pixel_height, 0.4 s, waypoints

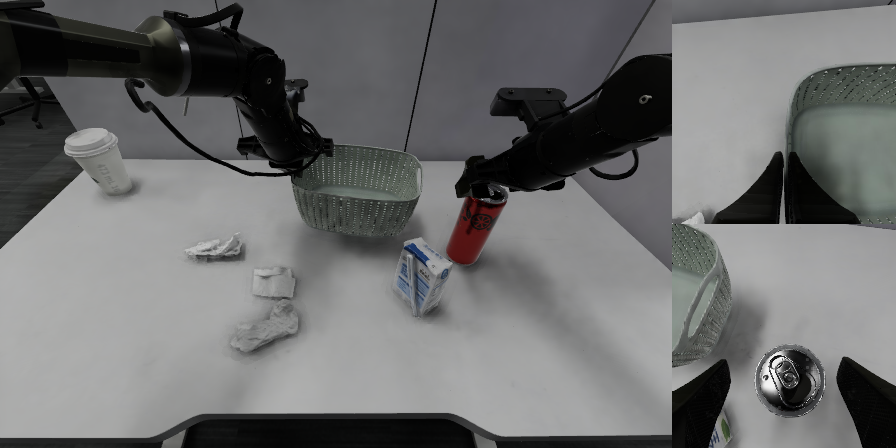R 230 267 364, -12 80 58, 98 1 19, 81. L -64 294 443, 14 88 46, 99 -8 -14, 3. Camera 426, 1 69 72, 100 -1 0

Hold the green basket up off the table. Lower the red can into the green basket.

R484207120498502501488 L297169132500500500497
